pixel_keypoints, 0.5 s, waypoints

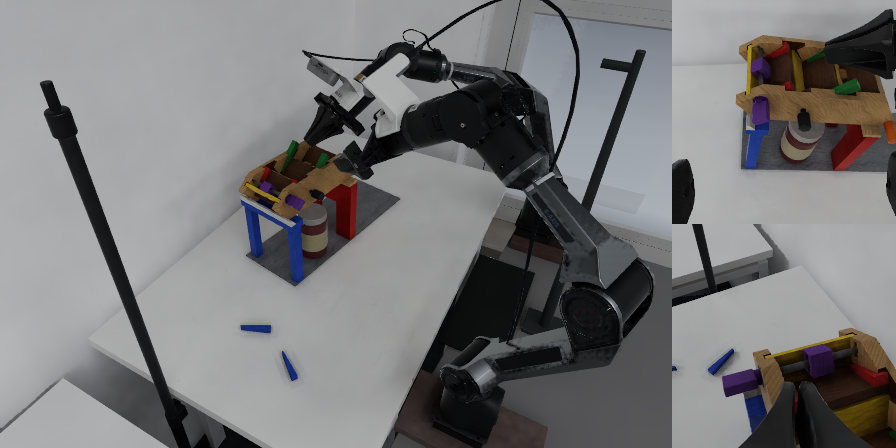R -44 -165 918, -73 69 0, -53 -57 63, 0. L 38 -120 737, -55 7 83, 63 -62 46, 88. Camera 775, 0 -78 -63

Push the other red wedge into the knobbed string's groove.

R512326534475394527470390530 L577358500546356501502415499
